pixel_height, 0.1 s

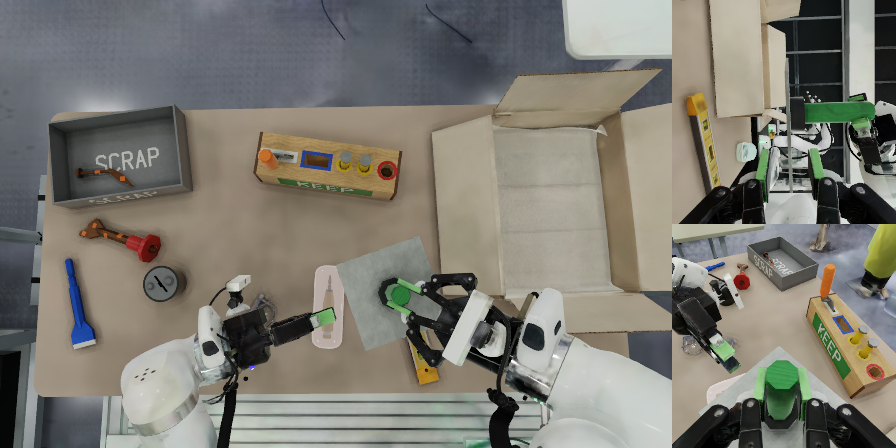R 86 637 -31, -79 47 38, 43 0 90, 29. L -22 743 -69, 94 0 33, 0 -100 0, 37. Camera 904, -1 99 11, 100 1 0

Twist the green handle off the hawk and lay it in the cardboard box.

R402296267500500500472 L339312163499499500501
